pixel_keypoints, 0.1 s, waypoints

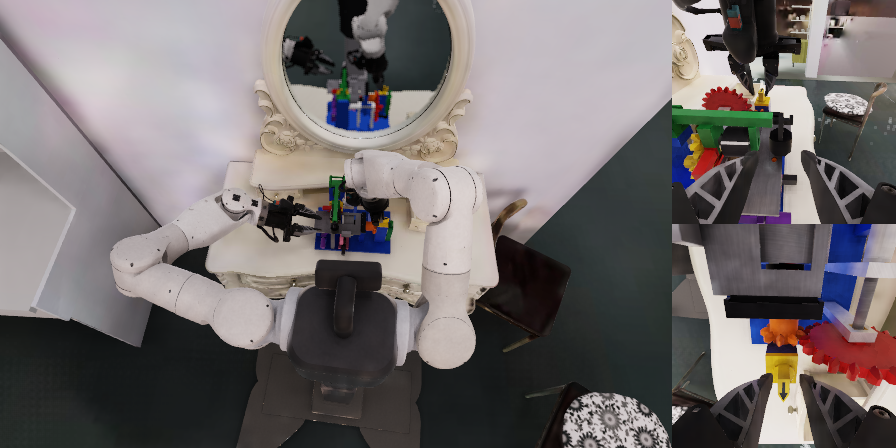R 146 -23 1237, 25 46 85, 5 -88 47, 26. L -60 0 1198, 93 21 31, -3 87 -49, 37. Camera 1242, 1 -47 -88

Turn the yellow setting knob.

R540461504546502502546480506 L442488500480514498481486502
